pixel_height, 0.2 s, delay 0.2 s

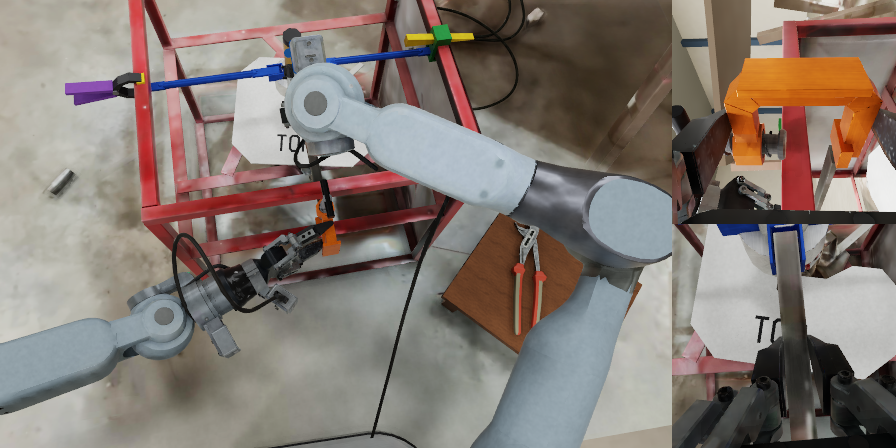R -24 723 463, -11 86 50, 98 1 20, 17. L 21 714 236, 85 0 53, -1 100 1, 82. Camera 1297, 4 94 33, 100 -5 0

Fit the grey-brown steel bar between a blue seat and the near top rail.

R305113577496500499483 L329233583500500500459
